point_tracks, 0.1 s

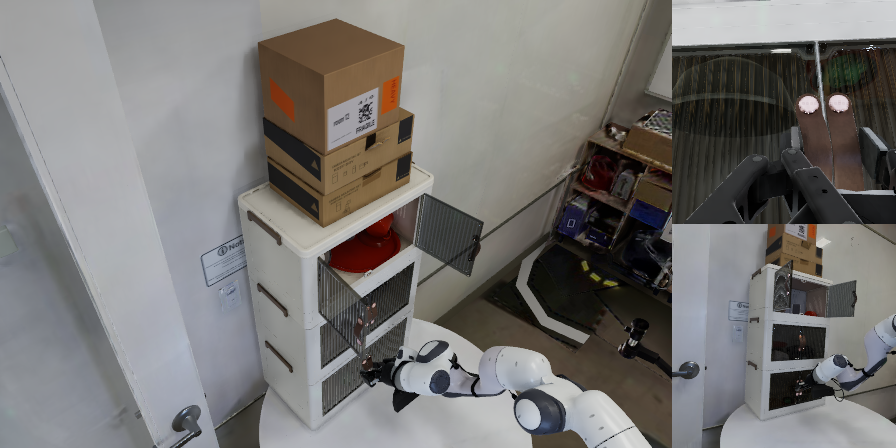R 110 490 1776, -55 10 83, -75 39 -54, 46. Camera 1664, 0 -77 -64
0: (391.2, 373.8, 1.676)
1: (375.5, 363.9, 1.793)
2: (361.7, 374.3, 1.758)

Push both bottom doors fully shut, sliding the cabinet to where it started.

0: (387.1, 368.4, 1.683)
1: (368.5, 358.4, 1.792)
2: (362.2, 362.5, 1.778)
